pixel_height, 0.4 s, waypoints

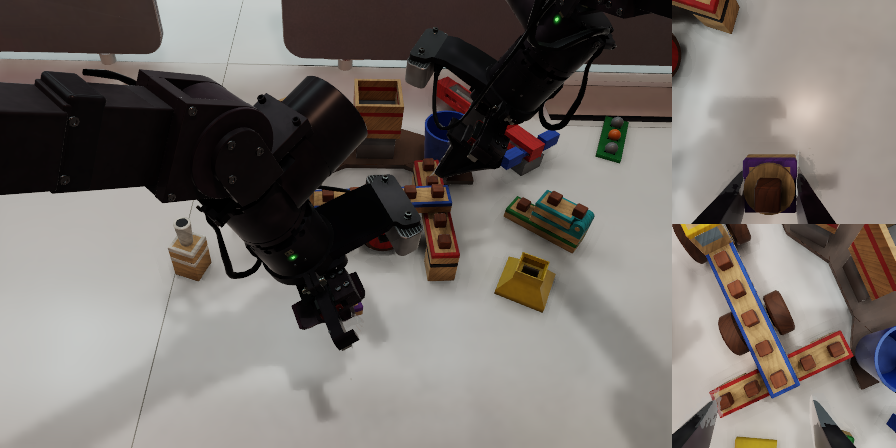R 135 398 472, -40 90 14, 40 4 91, 58. L 11 441 309, 38 92 13, 33 0 -94, 31. Camera 533, 2 74 68, 100 -2 0

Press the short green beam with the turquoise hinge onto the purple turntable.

R503153133499516494501 L353263109500516498469
